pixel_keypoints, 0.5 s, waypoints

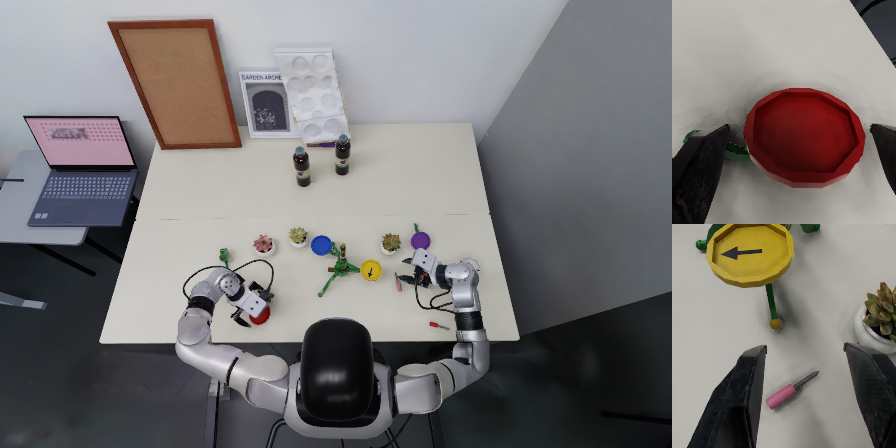R 190 128 970, -75 0 66, 39 -81 43, 45. L -223 254 992, 39 66 64, -58 72 -39, 81. Camera 1030, 1 -44 -90

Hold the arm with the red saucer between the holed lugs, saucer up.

R626603514582616514587581517 L401589469414647471439599473
